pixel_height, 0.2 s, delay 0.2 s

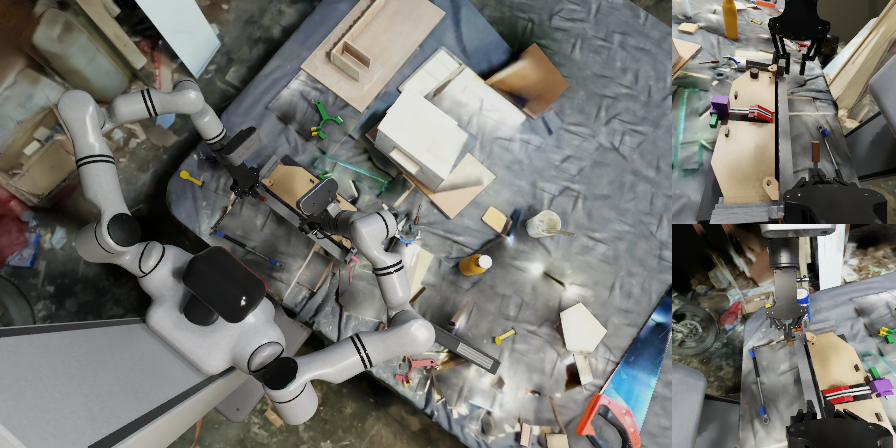R -72 1124 213, -47 86 22, 69 20 70, 19. L -218 1173 289, 33 80 -50, -63 -21 -75, 5. Camera 1321, 0 98 17, 100 0 0

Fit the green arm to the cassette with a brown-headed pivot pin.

R296210190498501502500 L266198138490504493495
